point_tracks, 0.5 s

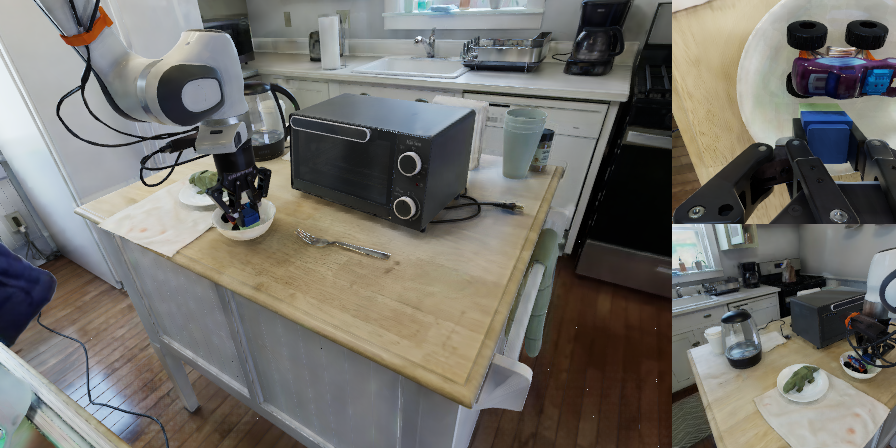R -182 -14 778, 7 84 53, 71 -42 57, 33. Camera 442, -6 -84 -53
0: (235.5, 163.3, 0.714)
1: (236.9, 222.6, 0.763)
2: (258.3, 212.2, 0.793)

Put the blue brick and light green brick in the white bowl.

0: (238.6, 164.7, 0.724)
1: (246.4, 219.8, 0.782)
2: (254.3, 215.9, 0.794)
